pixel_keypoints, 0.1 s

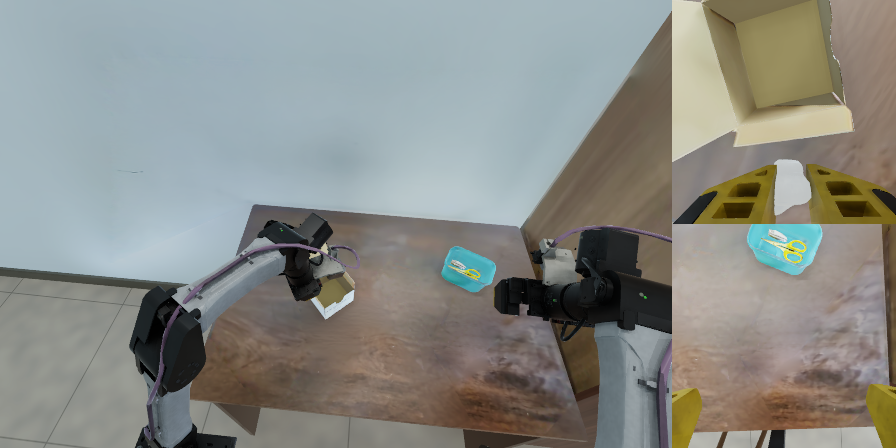R 367 147 627, 1 22 98, 99 11 -4, 94. L -69 159 821, 11 51 85, 41 75 -51, 16. Camera 864, 3 -64 -77

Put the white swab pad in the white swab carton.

L484552529494584534488572526
